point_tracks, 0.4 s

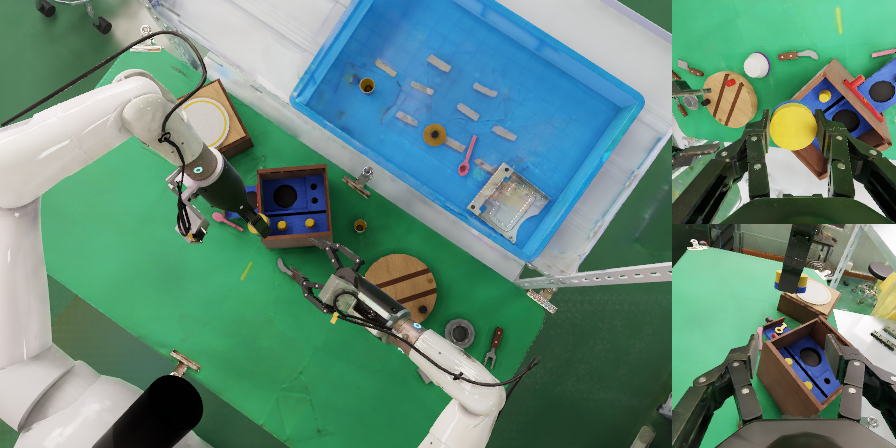R -63 60 1266, -71 -51 49, 54 -84 -9, 62. L -151 2 1275, 27 40 87, -67 -57 47, 41. Camera 1539, 0 -16 -99
0: (348.4, 289.9, 1.208)
1: (292.0, 273.1, 1.270)
2: (314.8, 237.4, 1.263)
10: (232.8, 198.2, 1.170)
11: (248.5, 216.3, 1.289)
12: (268.0, 234.5, 1.260)

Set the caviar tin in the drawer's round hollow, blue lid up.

0: (344.4, 283.6, 1.211)
1: (287.9, 269.5, 1.273)
2: (308.3, 232.8, 1.264)
10: (244.0, 205.1, 1.180)
11: (261.2, 226.2, 1.295)
12: (277.7, 239.3, 1.271)
